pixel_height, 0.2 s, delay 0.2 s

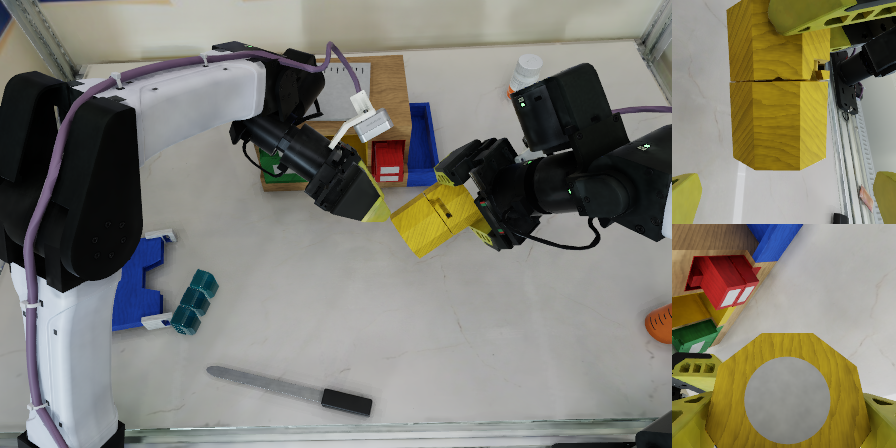R 133 485 342, -43 78 45, 56 62 -55, 64. L 31 487 341, 79 46 -40, 1 -67 -74, 86. Camera 619, -4 84 54, 100 5 0

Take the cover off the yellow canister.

R460200135500500500459 L393213119499500499501
